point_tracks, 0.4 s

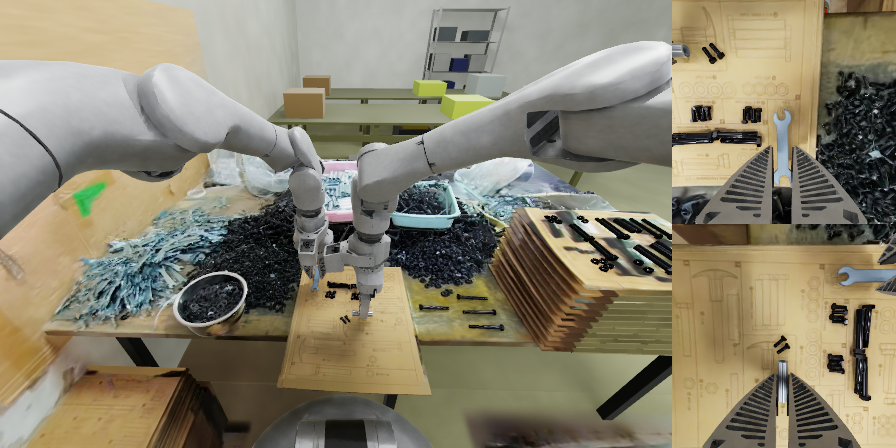R 69 224 692, 0 84 55, 6 -55 84, 13. L -58 147 799, 1 74 67, -100 -3 5, 24. Base. Camera 614, 0 -83 -55
0: (365.8, 277.4, 0.626)
1: (363.3, 317.1, 0.678)
2: (363.0, 306.6, 0.706)
10: (313.6, 245.7, 0.719)
11: (309.0, 273.5, 0.800)
12: (323.7, 274.1, 0.798)
base: (0.000, 0.000, 0.000)

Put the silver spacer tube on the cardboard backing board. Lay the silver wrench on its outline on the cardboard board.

0: (366.3, 278.0, 0.627)
1: (363.7, 315.4, 0.685)
2: (363.5, 309.0, 0.701)
10: (313.3, 246.3, 0.721)
11: (312.6, 274.2, 0.801)
12: (319.4, 274.5, 0.800)
